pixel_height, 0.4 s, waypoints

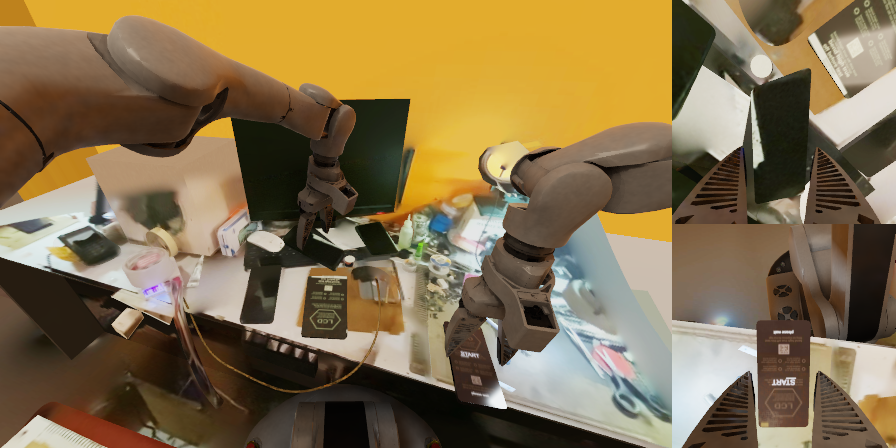R 256 469 285, 0 100 -1, -98 0 17, 82. L -61 450 618, -16 98 13, -64 0 -77, 90. Base. Camera 508, 0 55 84, 100 0 0

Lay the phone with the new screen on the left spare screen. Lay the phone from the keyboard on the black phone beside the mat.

R473358028499500501502 L314240048500500500499 B500500500
